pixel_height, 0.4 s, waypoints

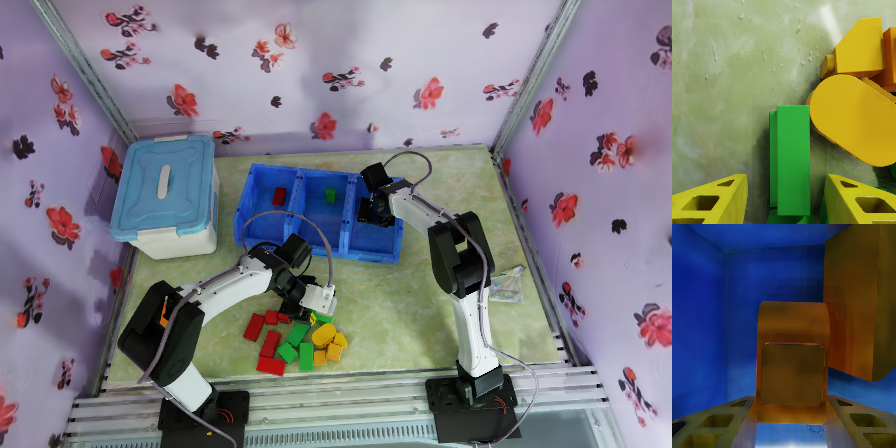R 87 919 590, -15 93 34, 98 20 -10, 31. L -66 898 306, 45 88 -14, -32 1 -95, 38. Camera 953, -1 85 53, 100 2 0

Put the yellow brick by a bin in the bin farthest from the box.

R369220033499497500515 L320316028499499502495
